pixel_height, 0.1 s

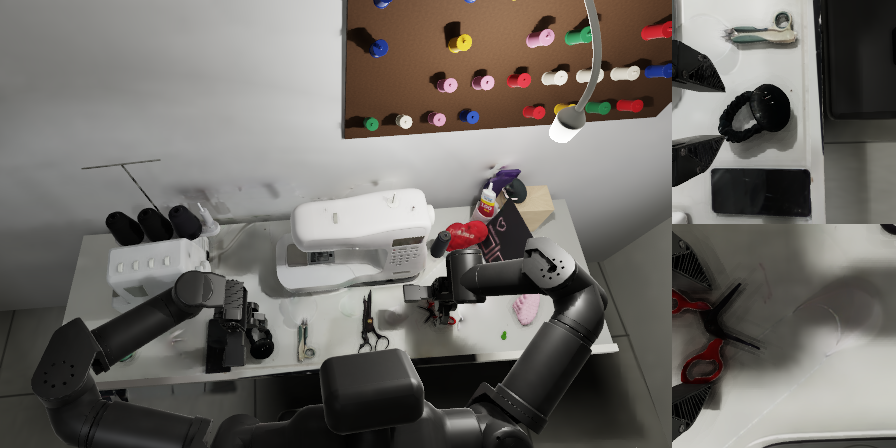R 300 1293 357, 0 100 0, -2 0 100, 82. L -233 1145 261, 0 100 0, -100 0 -4, 42. Camera 1293, 0 89 45, 100 1 0

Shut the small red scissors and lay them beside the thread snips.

R435307005500500500484 L252328148500500500501
